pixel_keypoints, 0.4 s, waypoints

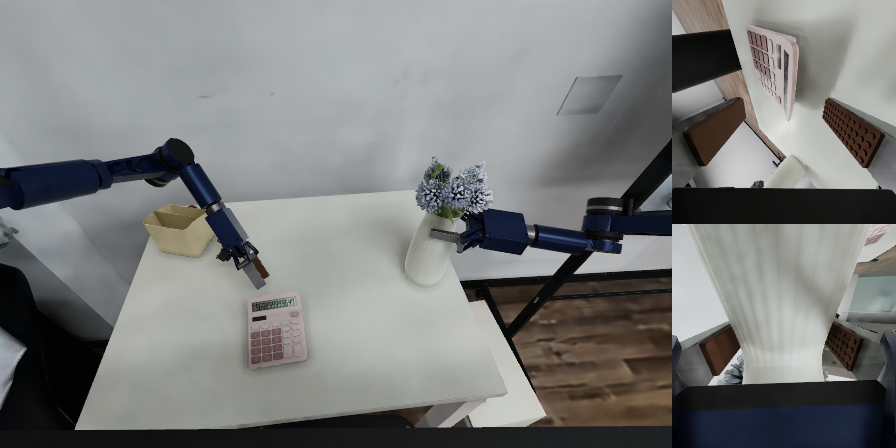R 204 -9 679, -98 -17 15, -22 72 -66, 69. L -159 128 704, 52 85 11, -13 -5 99, 75. Base. Camera 678, 0 -69 -73

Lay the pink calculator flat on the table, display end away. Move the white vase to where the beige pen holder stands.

R654509501596476497595514507 L397516497430578502425593492 B500500500
